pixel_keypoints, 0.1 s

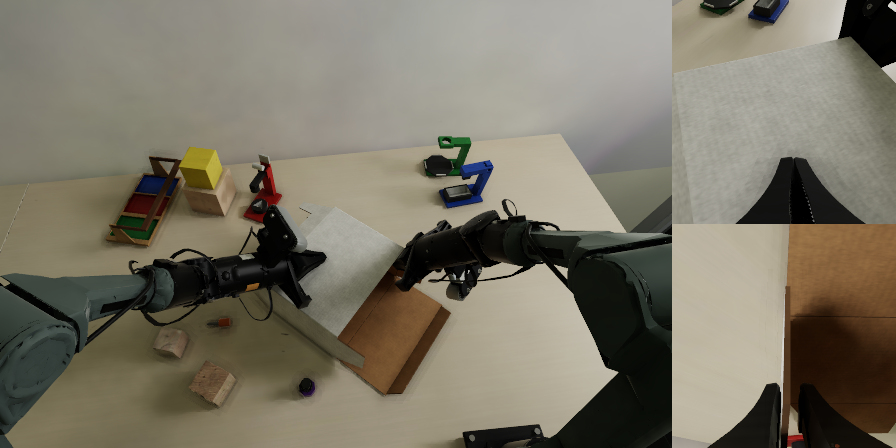R 124 71 744, -43 22 88, -59 67 -45, 13. L -32 63 689, 74 -8 67, 52 70 -49, 0. Camera 723, 0 -57 -82

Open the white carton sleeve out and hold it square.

R606546504567550501559565504 L425570501485562504479549504
